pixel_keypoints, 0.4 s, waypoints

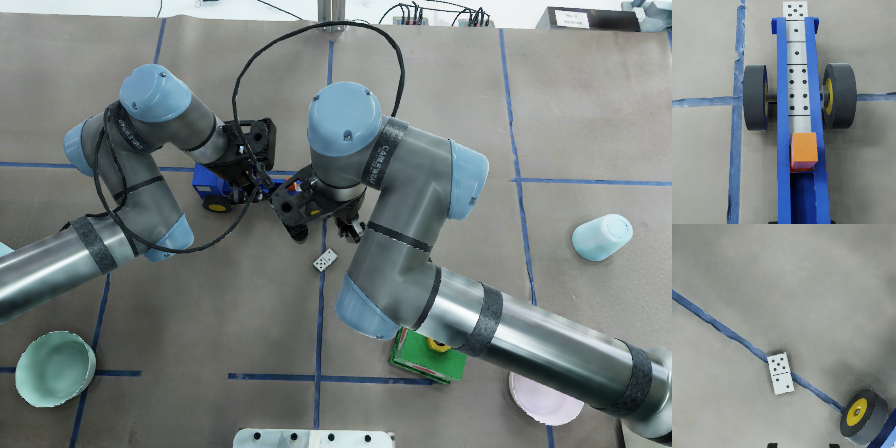R 4 -3 736, -1 34 94, -53 -80 28, 37. L -139 -70 840, 33 33 88, -4 94 -34, 33. Camera 807, 1 -35 -94

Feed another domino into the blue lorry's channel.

R496494549505545544485515538 L395403500428453506429439493
